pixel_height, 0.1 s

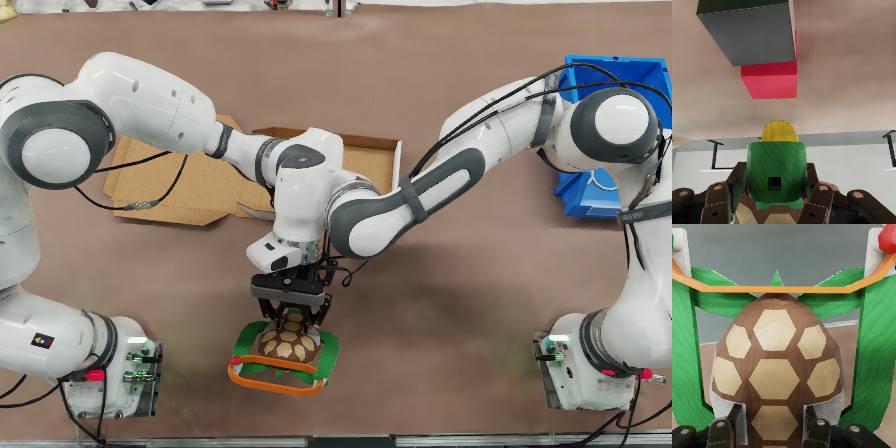R -88 875 110, -10 73 -67, -99 -1 13, 47. L -75 940 189, -13 47 -87, 99 0 -15, 50. Camera 1036, 0 93 36, 100 0 0

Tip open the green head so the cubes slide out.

R292337166498501500459 L302302099500499500461
